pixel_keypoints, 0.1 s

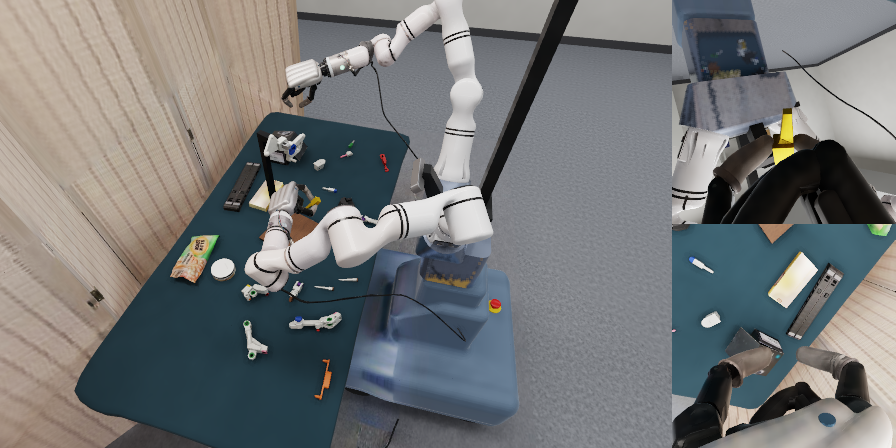R -127 -374 1171, -30 61 74, -90 7 -43, 21, tips 14 95 117, 4 118 149, -8 77 94, -25 82 78, -43 76 77. L -63 -58 1040, 86 -5 50, -29 -86 41, 15, tips 17 96 113, 44 111 139, 34 76 79, 51 74 70, 61 81 51. Camera 1053, 0 -64 -76

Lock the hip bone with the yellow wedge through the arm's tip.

R460269451459324456444324451i500500500 L435476472474460469478468475t500500500i500500500
